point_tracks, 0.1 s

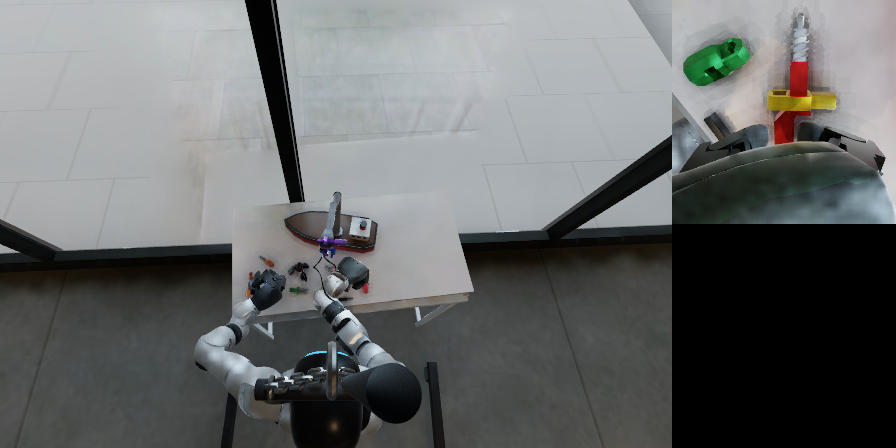R 47 181 1101, -3 48 88, 39 -80 45, 24, tips -29 70 131, -25 96 129, -57 44 58. L -220 152 1049, -28 -62 74, 96 -17 23, 27, tips 23 59 122, 23 90 125, 50 34 46. Camera 1100, 1 -42 -91
0: (352.9, 265.7, 0.996)
1: (347.8, 285.3, 1.091)
2: (352.8, 273.5, 1.111)
3: (-0.029, 0.070, 0.131)
4: (-0.025, 0.096, 0.129)
5: (-0.057, 0.044, 0.058)
10: (270.8, 303.4, 0.961)
11: (273.0, 271.4, 1.055)
12: (257.7, 274.4, 1.044)
13: (0.023, 0.059, 0.122)
14: (0.023, 0.090, 0.125)
15: (0.050, 0.034, 0.046)

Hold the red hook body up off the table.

0: (352.8, 266.7, 1.001)
1: (347.7, 286.3, 1.096)
2: (352.6, 274.8, 1.116)
4: (-0.024, 0.095, 0.129)
10: (270.8, 303.4, 0.961)
11: (274.0, 271.2, 1.056)
12: (256.7, 274.6, 1.043)
13: (0.023, 0.060, 0.122)
